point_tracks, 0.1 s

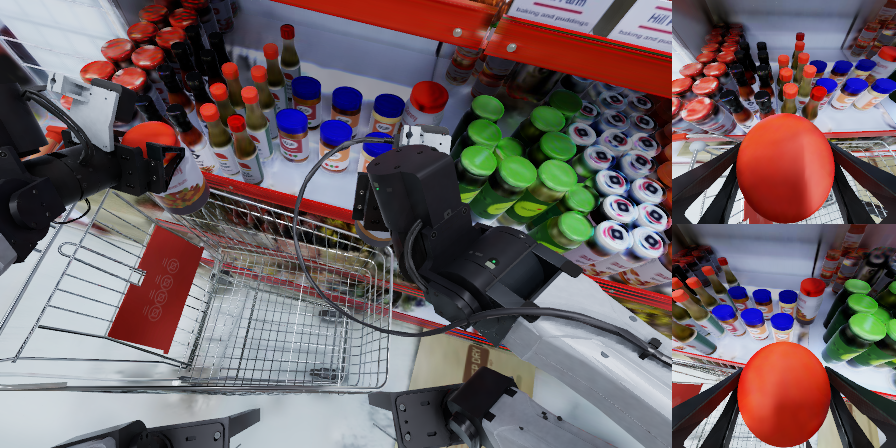R 89 -59 462, 1 -49 87, 100 8 4, 82. L -276 -117 473, 23 -47 85, 96 28 -10, 82. Camera 583, 6 -46 -88
0: (413.4, 224.1, 0.357)
1: (362.0, 180.5, 0.460)
2: (430.6, 186.7, 0.464)
10: (78.1, 173.1, 0.370)
11: (182.6, 154.9, 0.468)
12: (121.7, 137.8, 0.478)

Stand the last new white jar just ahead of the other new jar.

0: (418.1, 187.9, 0.365)
1: (387.4, 143.5, 0.461)
2: (427.2, 151.6, 0.463)
10: (78.2, 173.3, 0.371)
11: (170.3, 151.6, 0.470)
12: (133.7, 141.3, 0.476)
